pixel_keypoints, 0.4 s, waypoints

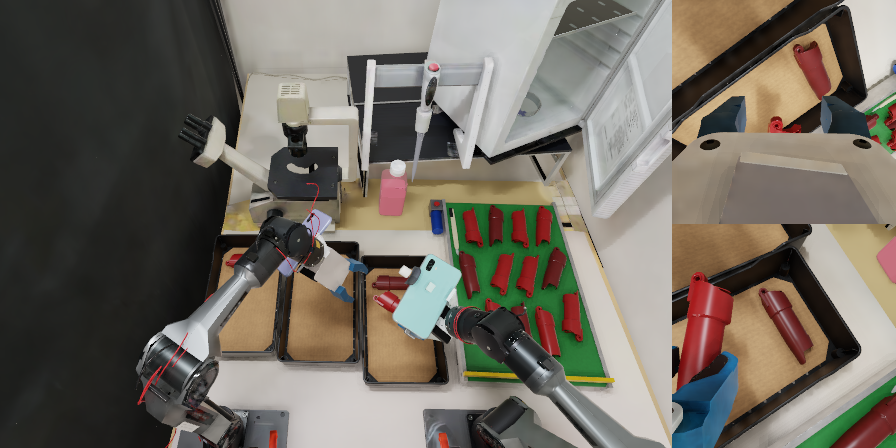R 172 207 916, -33 5 94, 56 -79 24, 32. L 44 136 923, 43 33 84, 45 -89 12, 55. Camera 1007, -2 -56 -83

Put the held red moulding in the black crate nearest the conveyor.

R597640498561637499570611495 L496570500525569499513609500
